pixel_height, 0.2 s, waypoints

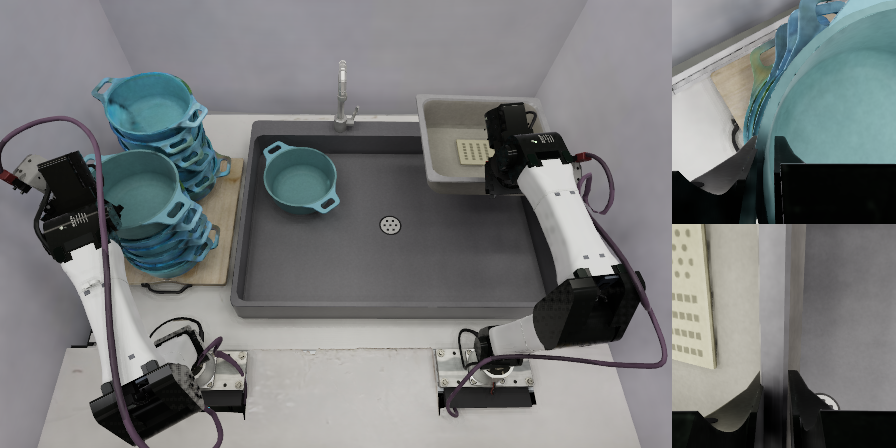R 343 733 524, 43 82 39, 1 42 -91, 13. L -432 696 399, -59 66 47, 49 -17 86, 10. Camera 975, 1 87 50, 100 -2 0

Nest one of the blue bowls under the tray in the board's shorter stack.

R494183242500500500487 L098222276502500502490
